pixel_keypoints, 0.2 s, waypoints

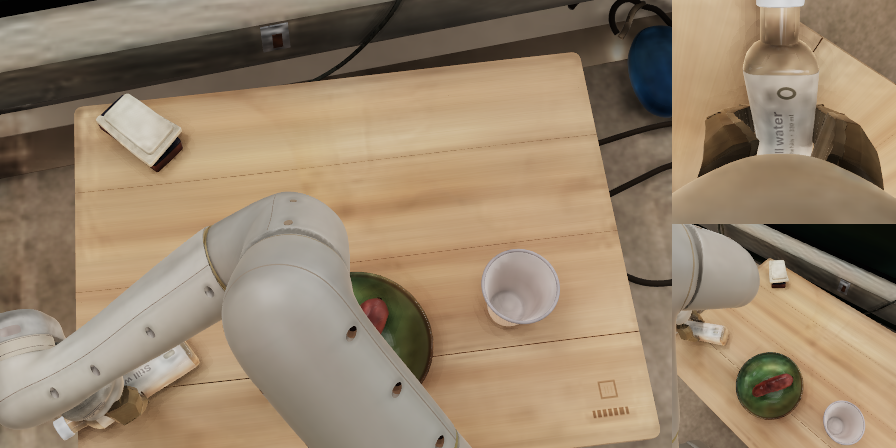R -293 221 1302, 17 23 96, -58 -77 28, 69. Camera 1334, 0 -35 -94

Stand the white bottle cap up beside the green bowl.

R249727488296758493277714485
